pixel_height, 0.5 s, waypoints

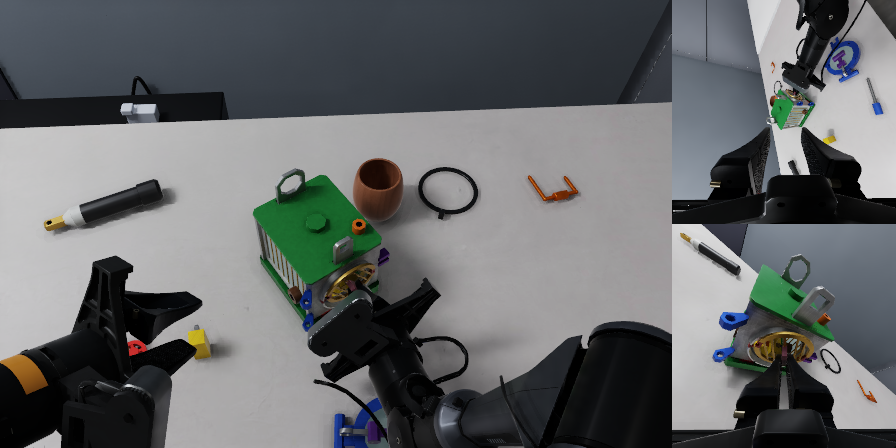R 30 645 359, -28 35 89, 74 -51 43, 6. L -132 451 217, 55 54 64, -20 83 -53, 40. Camera 719, 0 81 59, 100 0 0

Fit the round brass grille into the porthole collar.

R358299064490498496494 L179330268500500500501
